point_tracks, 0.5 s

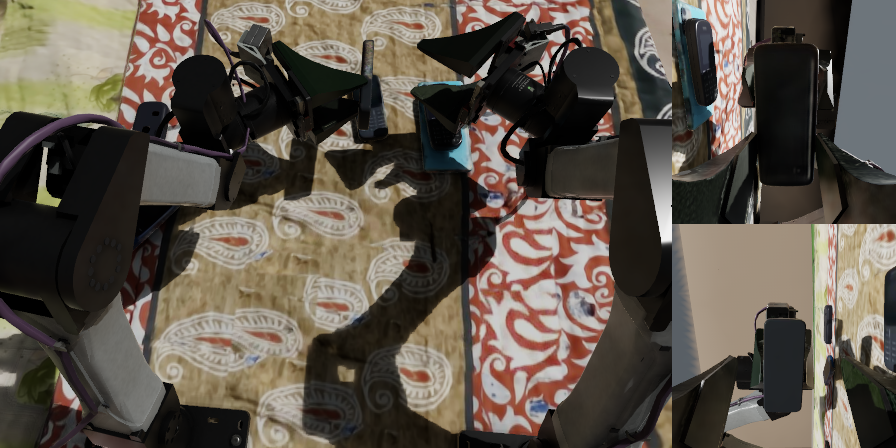R 119 -204 622, -75 -60 27, 4 37 93, 85. L 23 -167 606, 86 -47 19, -1 -39 -92, 47. Camera 646, -4 -35 -94
0: (504.2, 118.4, 0.589)
1: (432.7, 40.0, 0.573)
2: (421.8, 93.9, 0.670)
10: (270.8, 133.8, 0.583)
11: (354.6, 75.6, 0.576)
12: (353.4, 109.4, 0.637)

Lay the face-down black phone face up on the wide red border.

0: (504.2, 118.5, 0.589)
1: (432.7, 40.0, 0.573)
2: (421.8, 94.1, 0.671)
10: (277.2, 134.7, 0.588)
11: (357.8, 84.2, 0.598)
12: (357.8, 95.1, 0.618)
